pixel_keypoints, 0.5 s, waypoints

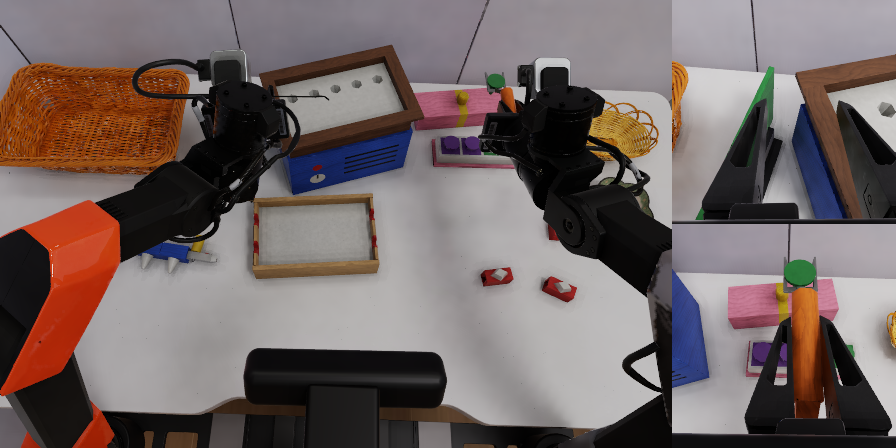R 242 -164 692, 0 -64 77, 100 1 1, 16. L -116 -184 693, 0 -69 72, 100 -5 -4, 42. Camera 744, 2 -41 -91

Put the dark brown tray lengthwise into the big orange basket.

R699463594668392582681392582 L450369505456306520417318507
